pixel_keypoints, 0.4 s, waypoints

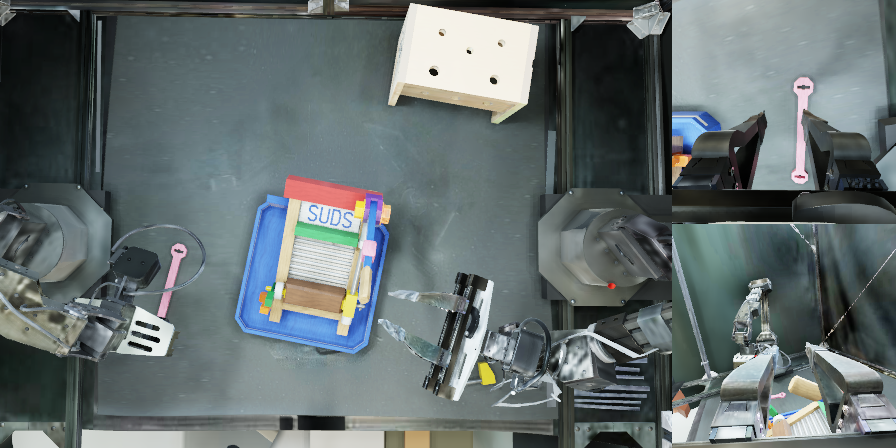R 66 101 562, -87 -36 -33, 32 -93 16, 27. L -293 169 758, 8 20 98, -96 -24 12, 32. Camera 859, 2 -5 -100

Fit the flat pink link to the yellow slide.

R631687541545670568558624547 L284645528301624522329633532
